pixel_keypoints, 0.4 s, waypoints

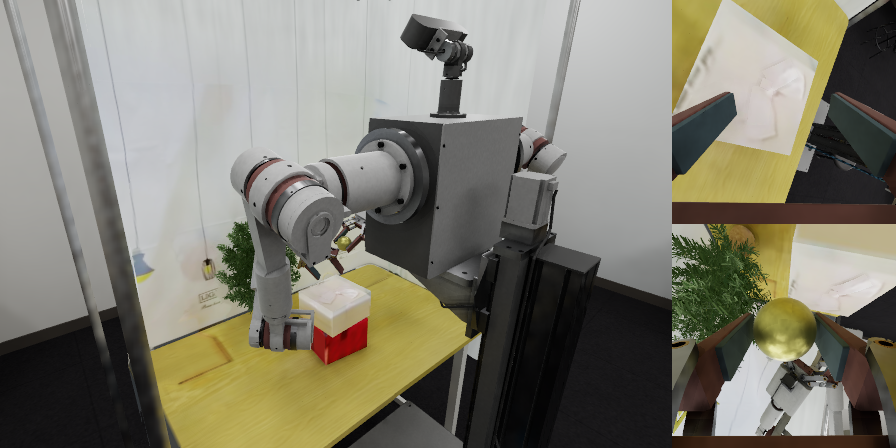R 23 67 1187, -67 70 -27, 69 43 -58, 51. L -16 151 1071, 54 73 42, 80 -28 -53, 78. Camera 771, 0 -94 -34

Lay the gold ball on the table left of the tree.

R530493500502525495513536505 L465524529504522558489555534
